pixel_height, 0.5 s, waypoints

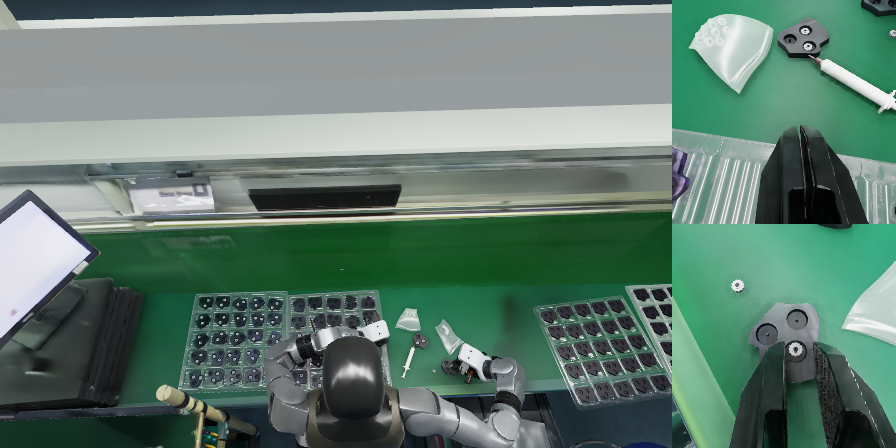R 344 1158 284, -57 76 29, 47 2 88, 14. L 145 1128 347, 76 63 16, 21 -1 -98, 0. Camera 1177, 0 83 56, 100 1 0

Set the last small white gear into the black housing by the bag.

R447367032501489500502 L387341049500500500500
